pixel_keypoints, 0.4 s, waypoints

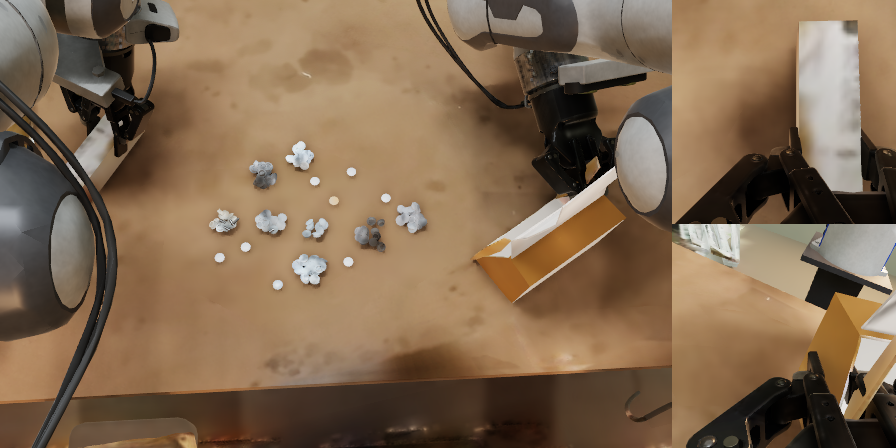R 330 -17 870, 26 96 -5, -89 22 -40, 17. L -317 -115 943, -19 70 68, -88 -43 19, 41. Camera 851, 0 -39 -92

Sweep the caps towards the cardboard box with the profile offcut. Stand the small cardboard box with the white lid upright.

R754345461773480493756489492 L261237458259352458273360466
